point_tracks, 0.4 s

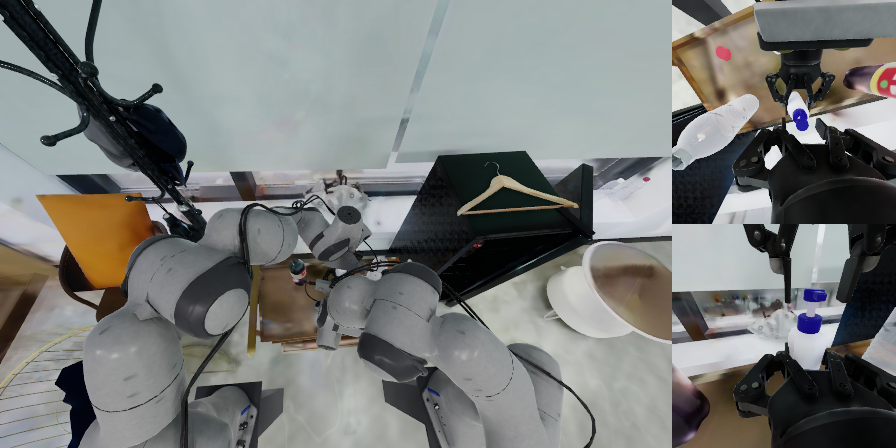R 26 184 1055, 17 -68 71, 98 18 -6, 50. L 31 146 975, -2 50 86, -98 -20 9, 56. Camera 1737, 4 -51 -86
0: (337.5, 289.9, 0.970)
1: (334.1, 264.4, 1.057)
2: (349.8, 267.4, 1.053)
10: (345.3, 247.5, 0.871)
11: (334.6, 258.0, 0.978)
12: (352.9, 261.9, 0.971)

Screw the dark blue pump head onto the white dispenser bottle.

0: (337.0, 290.7, 0.968)
1: (329.2, 264.5, 1.057)
2: (353.4, 268.9, 1.050)
10: (345.0, 247.8, 0.869)
11: (334.2, 258.2, 0.976)
12: (352.5, 262.2, 0.969)
